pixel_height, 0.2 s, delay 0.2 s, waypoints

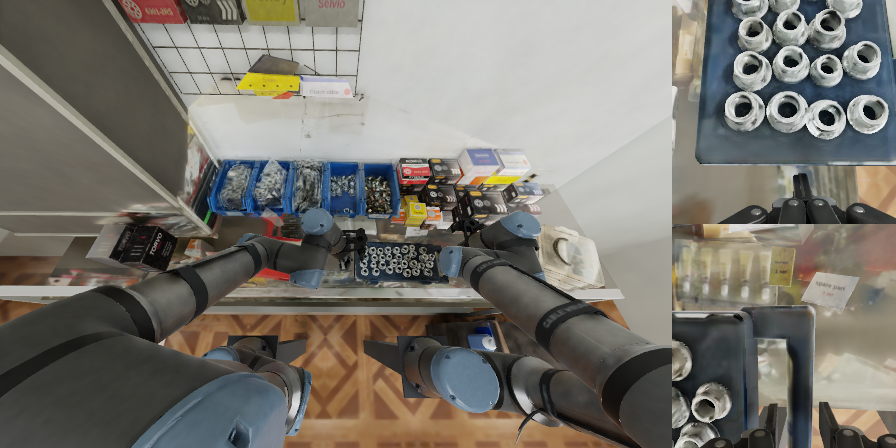R 424 751 238, -14 99 0, 99 14 -2, 32. L 62 743 247, 34 94 -1, -2 0 -100, 0. Camera 784, 1 88 47, 100 -1 0

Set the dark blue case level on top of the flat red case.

R445263028501501500501 L350260035500500500501
